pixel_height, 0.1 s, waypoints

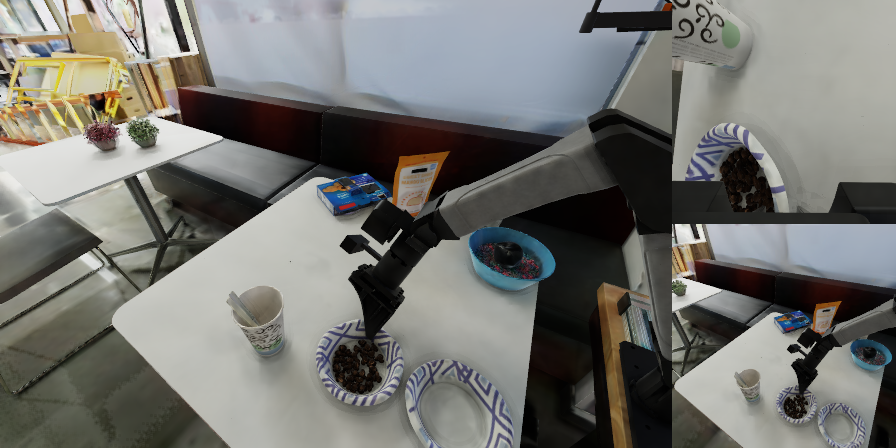R 59 484 300, -59 74 -32, 35 59 73, 27. Camera 509, -2 60 80, 100 3 0

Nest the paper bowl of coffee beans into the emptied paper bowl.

R374331025500501500477
